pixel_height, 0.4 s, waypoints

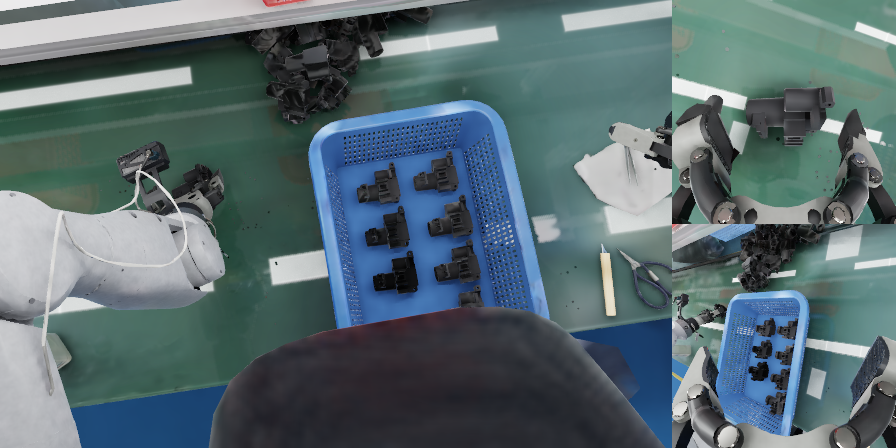R 359 687 256, -58 53 61, 80 52 30, 121. L -239 971 246, -15 78 61, 91 -14 40, 93. Camera 1007, 0 98 19, 100 0 0

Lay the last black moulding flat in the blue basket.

R637122320500500500500 L192186024500500499460
